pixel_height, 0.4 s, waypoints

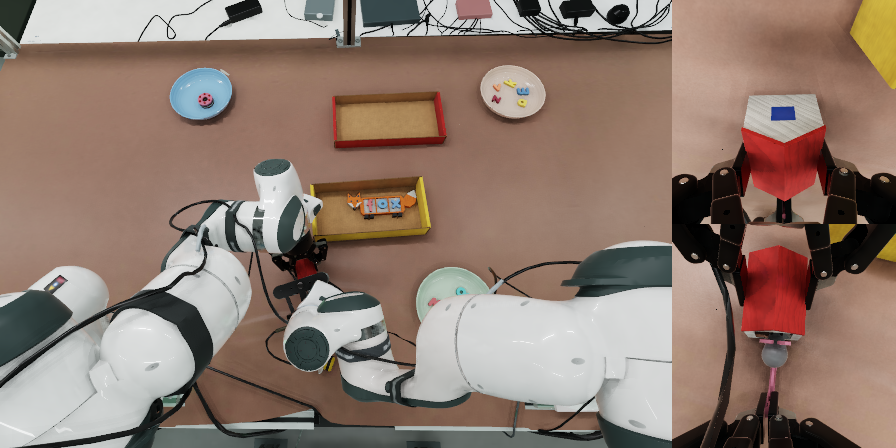R -74 911 93, -6 95 30, 95 -3 30, 6. L -98 903 187, 10 93 -36, 97 -1 25, 52. Camera 938, -2 94 33, 100 2 0

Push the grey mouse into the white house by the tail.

R313305027500500500494 L305270033500500501460
